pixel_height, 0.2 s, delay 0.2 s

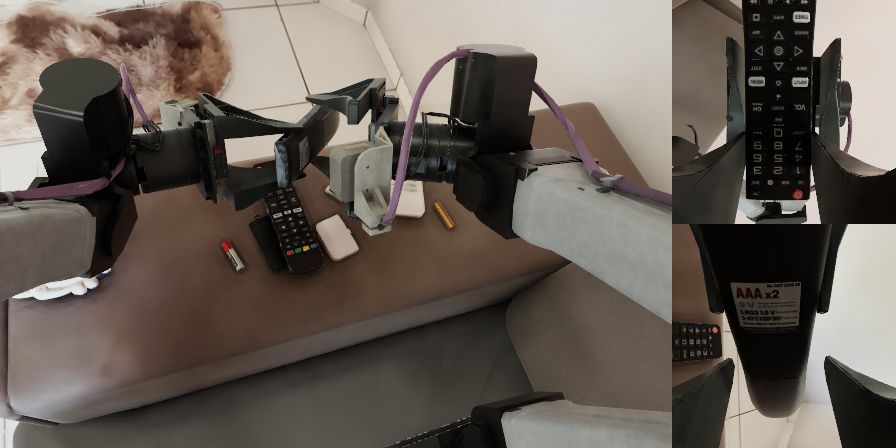R 41 419 327, -93 30 21, -14 -82 56, 67. L 11 397 283, 92 12 38, -13 -81 57, 46. Camera 578, 13 88 45, 99 -15 0

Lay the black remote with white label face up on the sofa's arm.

R350139165495504499501 L288151182502500501485
